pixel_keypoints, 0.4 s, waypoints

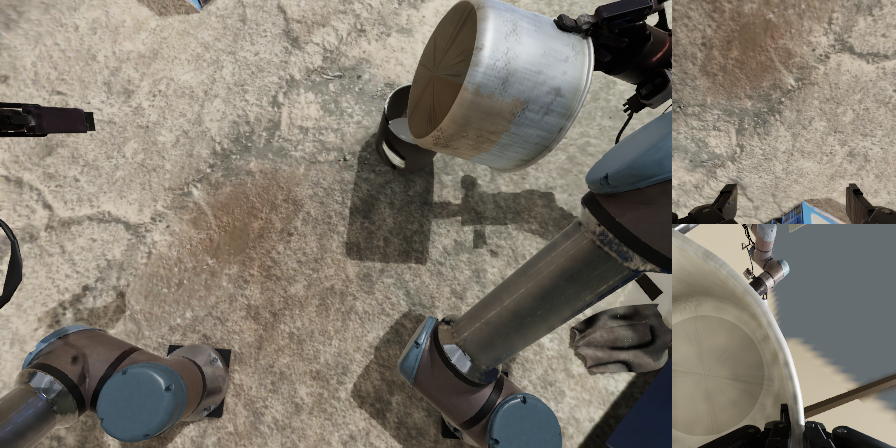R 328 -286 508, -95 -18 -25, 30 -43 -85, 4. L -356 -132 453, 7 -26 96, -100 -3 7, 87. Camera 830, -2 -26 -96

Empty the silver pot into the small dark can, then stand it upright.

R840252280725273436729252446
